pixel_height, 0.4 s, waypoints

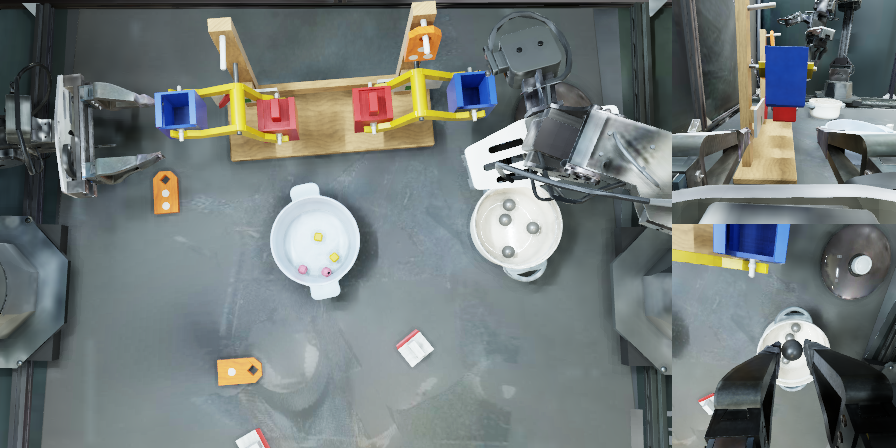R 197 680 153, 1 98 20, 97 -6 26, 17. L -239 743 205, 99 -5 9, 9 -3 -100, 59. Camera 857, -1 99 12, 100 1 0

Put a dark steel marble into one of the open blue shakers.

R502109219513497506483 L154130114500499500501
